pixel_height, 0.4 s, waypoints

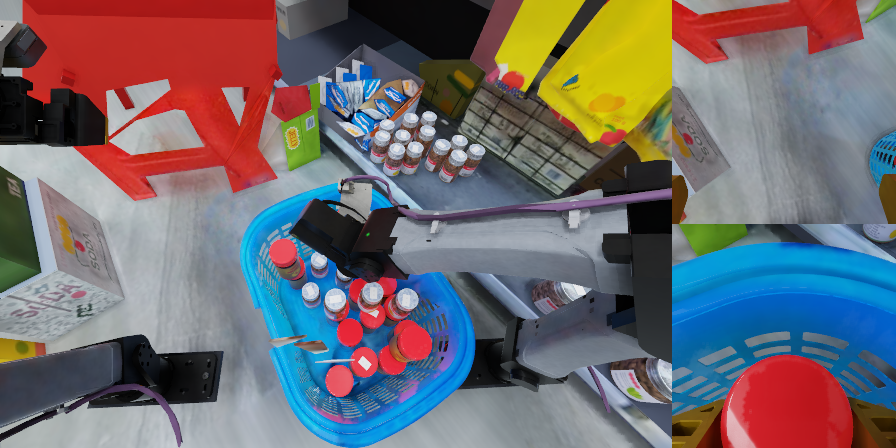R 36 490 284, 0 68 74, 100 4 -4, 51. L -355 259 275, -2 88 47, 100 1 3, 93. Camera 694, 2 87 49, 100 -2 0

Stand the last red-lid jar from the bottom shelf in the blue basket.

R344238125496496498459 L057134435
